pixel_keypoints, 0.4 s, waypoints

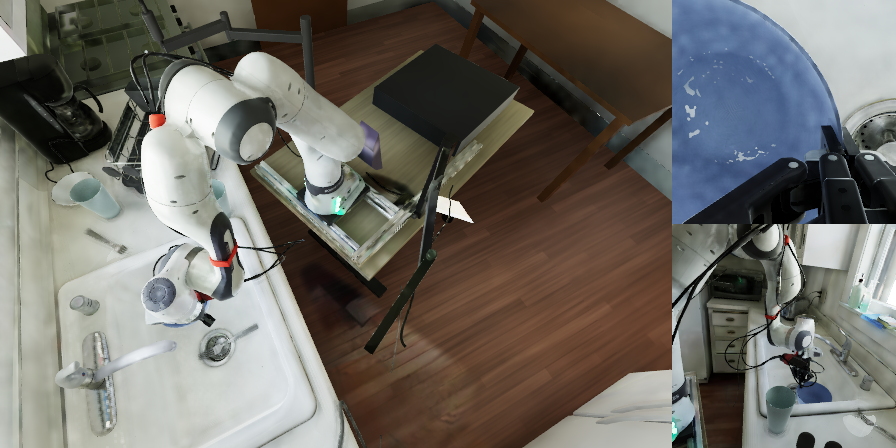R -411 276 970, -13 38 92, 85 52 -10, 4. Camera 904, 0 -48 -87

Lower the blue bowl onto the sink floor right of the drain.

R356629510364634507368637508
